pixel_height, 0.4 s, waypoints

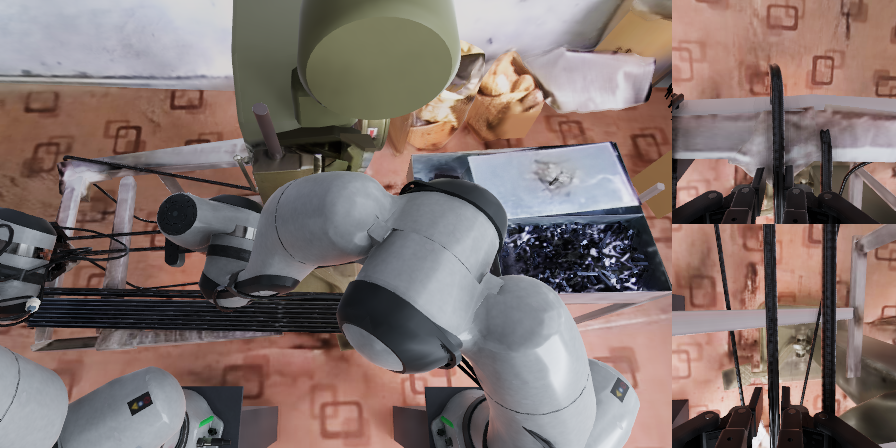R -250 950 335, -1 98 20, -5 -20 98, 19. L -628 950 309, -1 98 19, -5 -19 98, 19. Camera 1130, 0 92 38, 100 0 0

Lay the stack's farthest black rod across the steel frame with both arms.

R229244206500499500499 L063252206502500501499
